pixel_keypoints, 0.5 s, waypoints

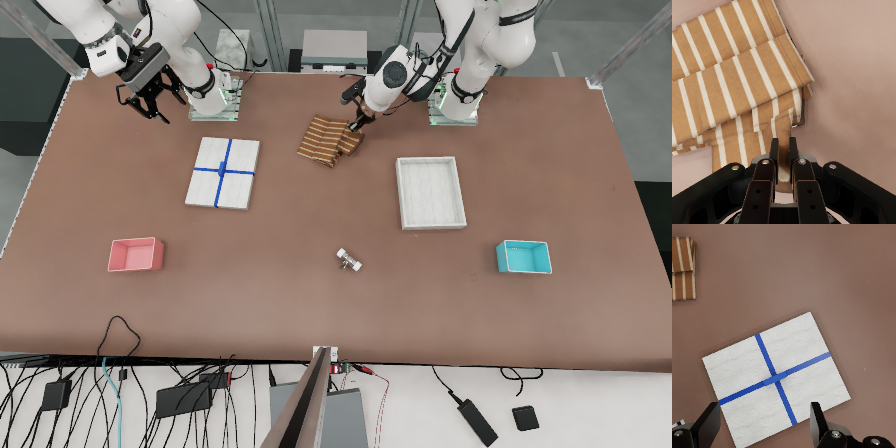R -452 -314 804, 23 42 88, -49 83 -27, 70. L 80 -372 1107, -22 8 97, 72 -66 22, 12. Camera 1034, 0 -31 -95

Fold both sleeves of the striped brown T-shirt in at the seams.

R303270484350309488327348485 L530311413525340422521345424
